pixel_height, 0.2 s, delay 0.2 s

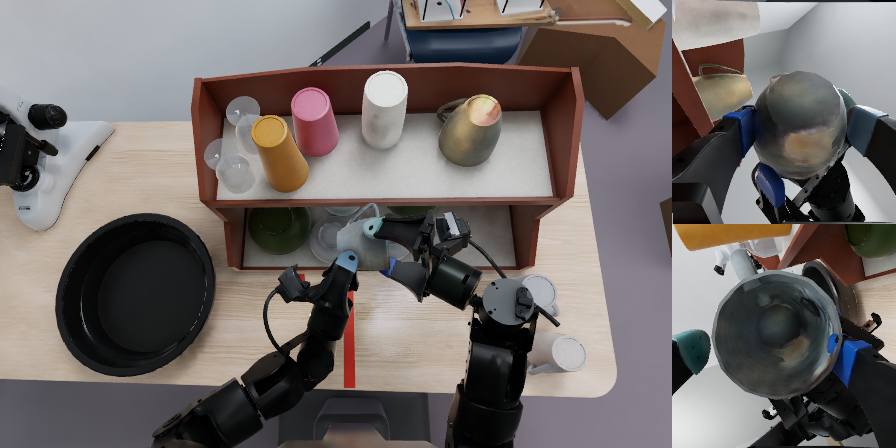R 25 560 130, -90 26 35, 16 94 -31, 87. L -5 574 133, 40 -44 80, -11 -89 -43, 60. Camera 850, -5 96 28, 100 6 0

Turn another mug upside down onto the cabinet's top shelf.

R377246288498501499501 L353247277501500498459
